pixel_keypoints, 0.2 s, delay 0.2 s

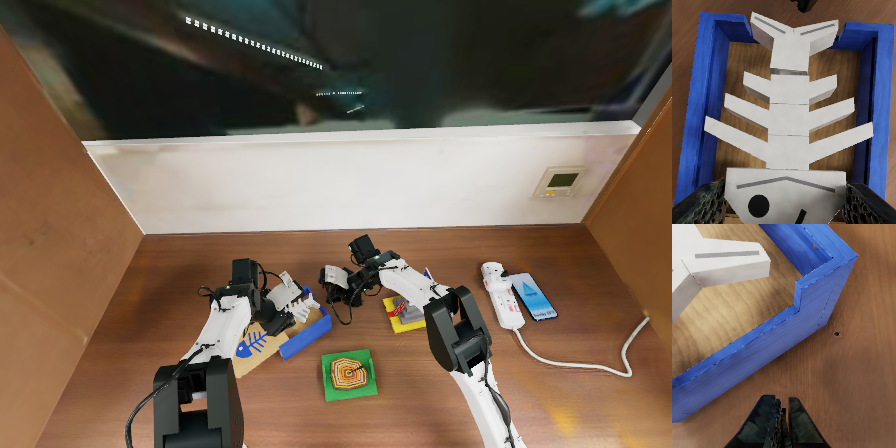R -13 217 941, -68 52 52, -2 -72 69, 0. L -131 238 844, 39 34 86, 63 58 -52, 51. Camera 882, -3 -69 -72

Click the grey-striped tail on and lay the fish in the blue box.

L423632511457652513444627506
